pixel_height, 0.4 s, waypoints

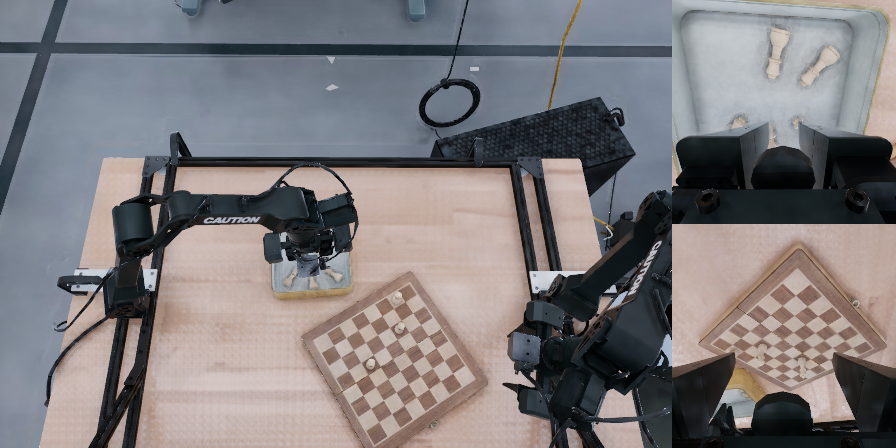R 307 867 107, -36 93 9, -22 0 -97, 79. L -50 1000 353, 12 99 2, 99 -12 11, 24. Camera 1069, 0 92 39, 100 0 0

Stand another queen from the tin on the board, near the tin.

R512361201500500500501 L308252056528513509501
